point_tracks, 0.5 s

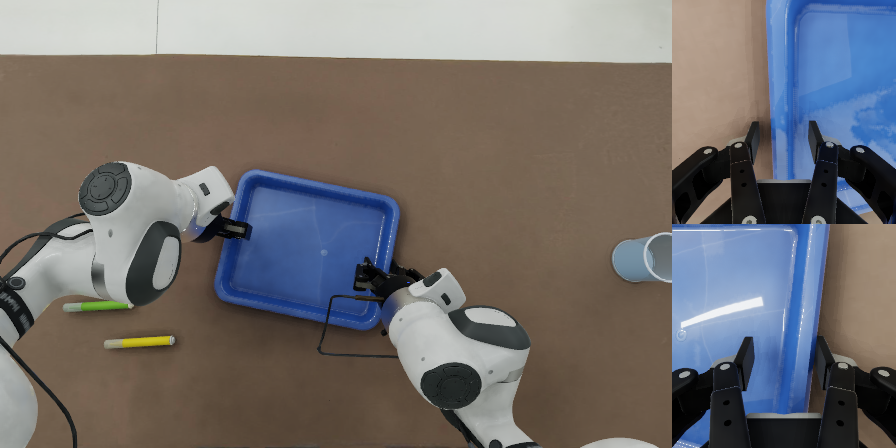R 84 78 839, -17 -34 92, 97 11 22, 50. L -201 15 846, 21 17 96, 95 17 -24, 50. Camera 865, 2 -15 -99
0: (398.3, 295.4, 0.728)
1: (362.3, 262.8, 0.831)
2: (396.6, 266.2, 0.847)
10: (200.8, 220.9, 0.730)
11: (248.8, 234.9, 0.837)
12: (216.4, 228.6, 0.854)

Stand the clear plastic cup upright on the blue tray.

0: (438.3, 291.8, 0.606)
1: (392.1, 255.4, 0.711)
2: (432.0, 260.0, 0.724)
10: (130.1, 228.0, 0.622)
11: (195.2, 244.5, 0.729)
12: (159.4, 237.1, 0.745)
